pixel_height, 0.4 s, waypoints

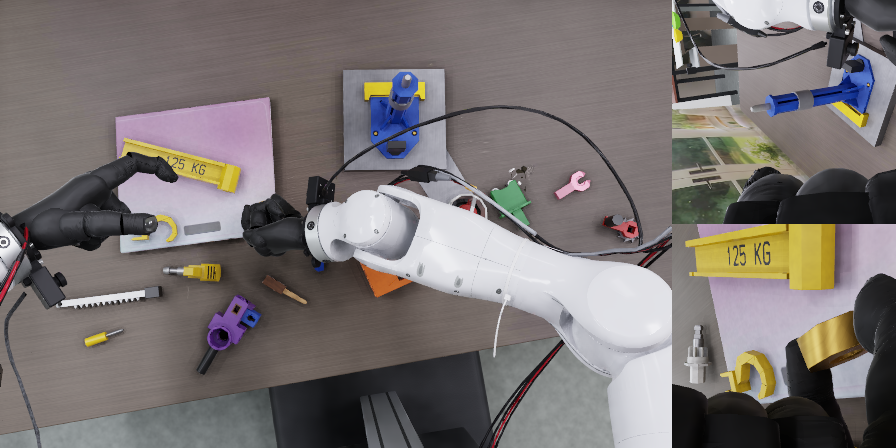R -121 1076 113, -19 89 42, 94 4 34, 26, tips 11 -123 195, 13 -164 191, -3 -123 118, 10 -123 107, 23 -120 99. L -203 780 71, 99 6 -12, 4 74 68, 74, tips -50 97 200, -42 187 201, -27 122 116, -12 121 111, 6 120 104. Camera 1167, 0 100 8, 100 0 0

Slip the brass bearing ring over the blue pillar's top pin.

R305179148468533521474i500500500l500500500 L157216387500500500501t500500500i500500500
